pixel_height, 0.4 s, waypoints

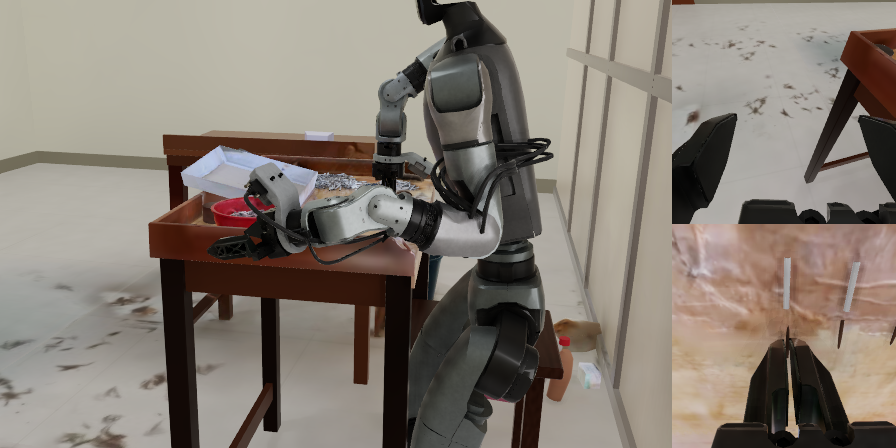R 108 346 1369, 1 100 0, -19 0 -98, 2. L -138 283 917, -84 30 46, 47 -4 88, 82. Camera 367, 0 27 96, 100 -1 0

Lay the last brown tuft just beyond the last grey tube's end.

R390210012500500498498 L234240084500500500501
